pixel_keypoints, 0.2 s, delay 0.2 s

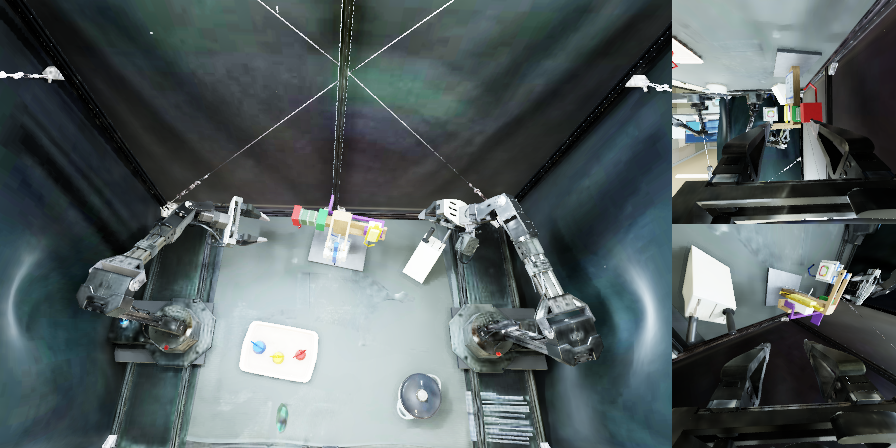R 260 -15 1061, -66 18 73, -75 -23 -62, 49. L -212 16 1132, 86 24 45, 2 -90 45, 61. Camera 1227, 3 -44 -90

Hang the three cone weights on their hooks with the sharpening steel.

R632476539609501540590495546 L390493500431488502428529498
